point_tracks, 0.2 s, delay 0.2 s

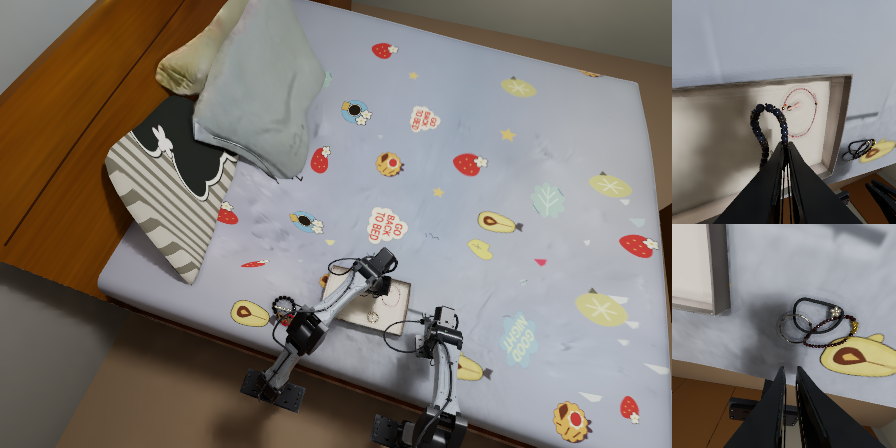R 298 419 1213, -1 45 89, 100 5 -1, 13. L 157 234 1300, 31 42 85, 91 13 -39, 7. Camera 1375, 0 -43 -90
0: (435.4, 345.0, 1.106)
1: (421.1, 350.2, 1.213)
2: (431.2, 350.7, 1.213)
10: (372.5, 280.3, 1.198)
11: (383.8, 290.8, 1.295)
12: (376.5, 289.3, 1.305)

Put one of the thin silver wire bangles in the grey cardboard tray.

0: (428.6, 341.4, 1.141)
1: (415.7, 344.8, 1.252)
2: (425.4, 346.0, 1.250)
10: (378.9, 283.0, 1.202)
11: (383.6, 291.6, 1.309)
12: (377.6, 290.2, 1.314)
